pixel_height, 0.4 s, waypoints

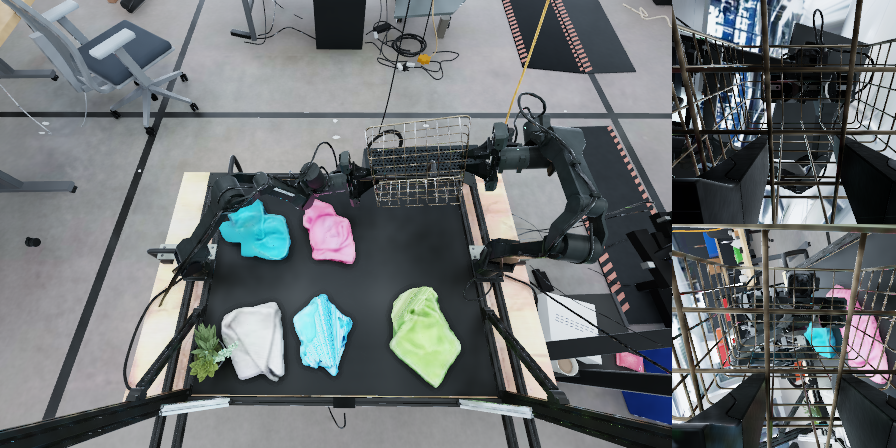R 341 619 469, -94 30 16, 25 94 -25, 35. L 115 714 483, 97 -24 2, -24 -94 24, 35. Camera 910, 0 91 42, 100 0 0

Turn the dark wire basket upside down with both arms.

R465167265454518505465 L377186188449495517465
